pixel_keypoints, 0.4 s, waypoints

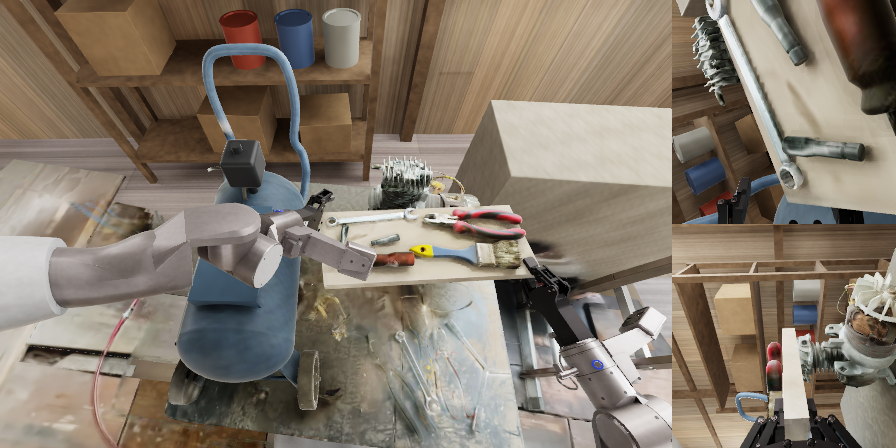R 350 79 557, -27 -80 53, 1 55 84, 19. L -27 -16 609, 33 -15 93, -33 91 27, 70. Camera 800, -2 -54 -84

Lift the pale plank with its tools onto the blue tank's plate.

R730645474687545486681552459 L452495466475512473488449471
